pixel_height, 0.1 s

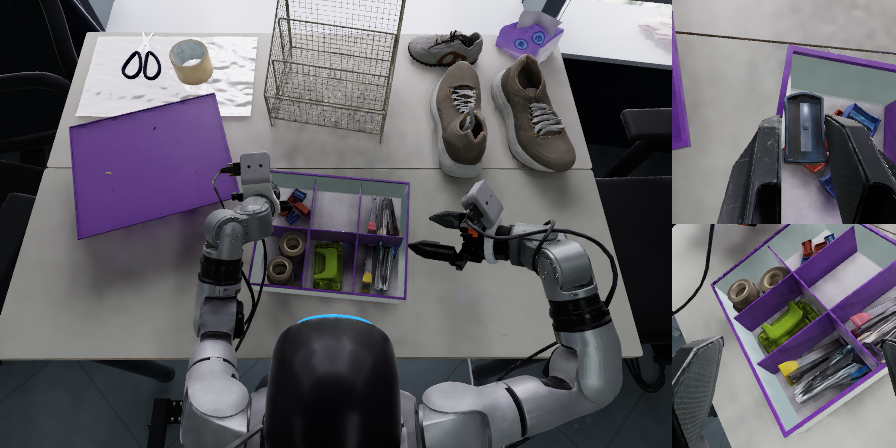R 150 655 284, -81 47 34, 54 40 74, 77. L -120 763 417, 1 70 71, 100 -7 6, 18. Camera 851, 1 91 41, 100 -1 0

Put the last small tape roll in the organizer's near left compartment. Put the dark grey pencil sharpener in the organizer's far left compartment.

R444228208502503508501 L278186085497507500482
